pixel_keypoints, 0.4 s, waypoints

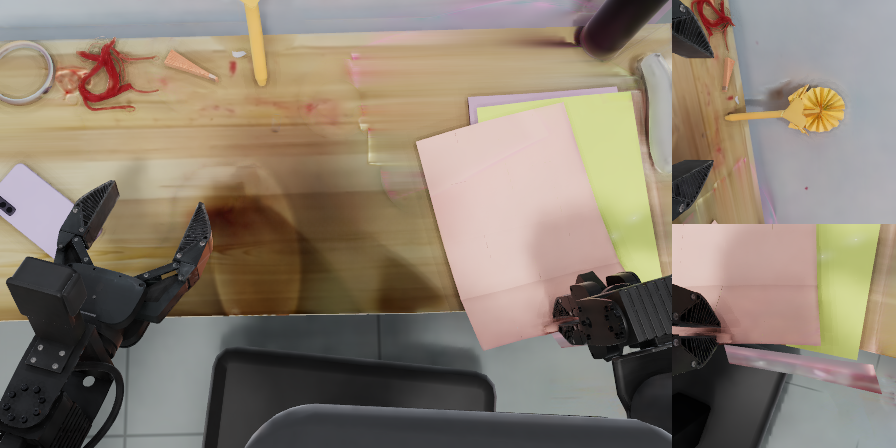R 277 118 772, 1 18 98, 26 95 -17, 9. L -178 -30 666, 25 -79 56, 97 24 -8, 91. Camera 846, 0 -18 -98

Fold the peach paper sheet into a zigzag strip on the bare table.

R740619496698617495708638498 L276566493369455523285433523
